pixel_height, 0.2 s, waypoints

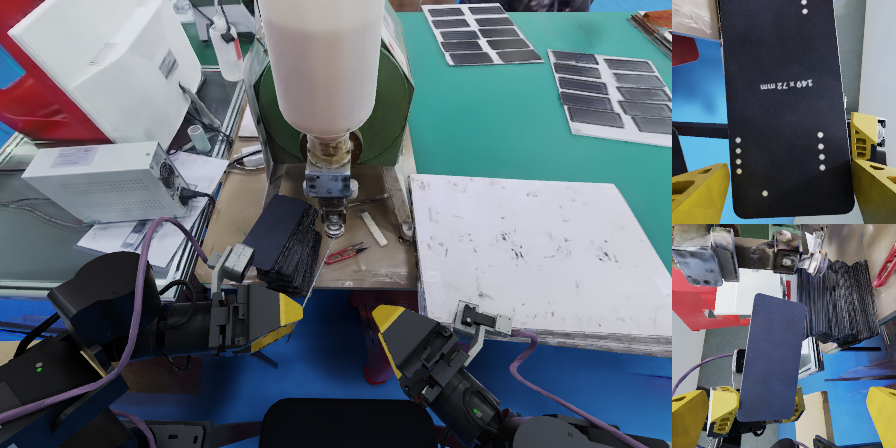R 60 377 88, -65 14 74, 19 98 -2, 94. L -63 374 97, 96 26 15, 27 -96 -4, 71. Camera 561, -1 84 54, 100 1 0

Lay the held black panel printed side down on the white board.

R375312209503506519500 L305314206498497481493
